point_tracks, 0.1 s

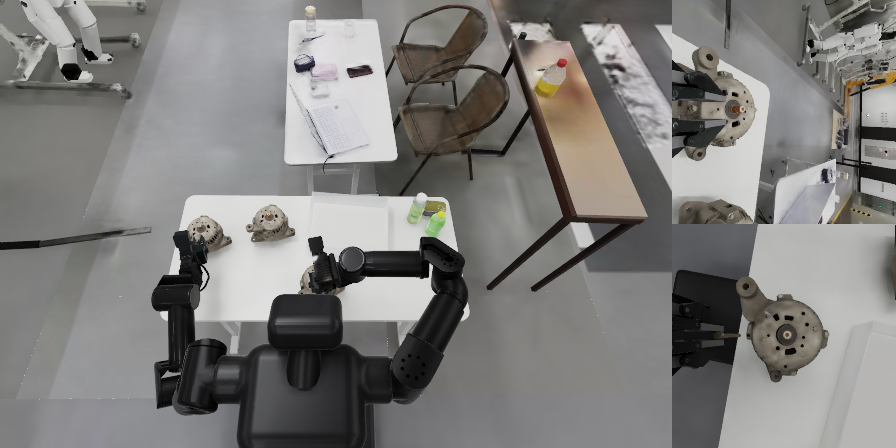R -45 222 1263, -3 44 90, 98 -16 12, 9. L -506 57 1361, -19 -52 83, 98 -16 13, 19. Camera 1430, 3 -49 -87
0: (322.6, 278.7, 1.155)
1: (318.5, 290.5, 1.261)
2: (326.9, 288.9, 1.264)
10: (193.1, 259.5, 1.261)
11: (202.6, 238.7, 1.363)
12: (191.7, 240.5, 1.358)

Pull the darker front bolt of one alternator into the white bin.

0: (322.5, 277.1, 1.148)
1: (319.5, 288.4, 1.255)
2: (325.3, 287.3, 1.258)
10: (193.1, 259.5, 1.261)
11: (202.7, 238.8, 1.363)
12: (191.6, 240.6, 1.358)
